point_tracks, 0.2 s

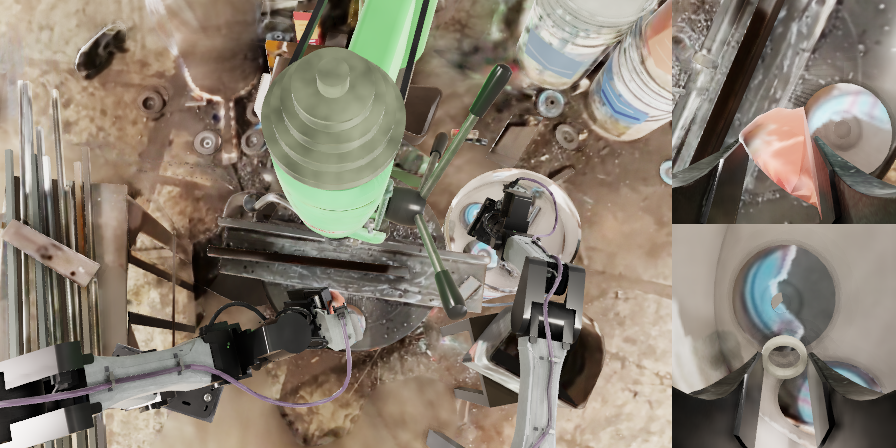R 361 12 1298, -1 -26 96, 90 42 12, 35. L -13 142 909, 71 -28 65, 30 95 8, 49. Camera 965, 0 -26 -96
0: (492.5, 243.0, 1.182)
1: (468.8, 224.4, 1.295)
2: (487.5, 233.4, 1.301)
10: (275.7, 331.8, 0.832)
11: (334.5, 321.8, 0.912)
12: (322.9, 285.4, 0.906)

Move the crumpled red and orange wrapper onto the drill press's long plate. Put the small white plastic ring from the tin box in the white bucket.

0: (492.5, 243.0, 1.182)
1: (474.8, 227.3, 1.297)
2: (481.6, 230.6, 1.299)
10: (306.2, 325.8, 0.826)
11: (367.0, 304.4, 0.886)
12: (363.7, 290.1, 0.879)
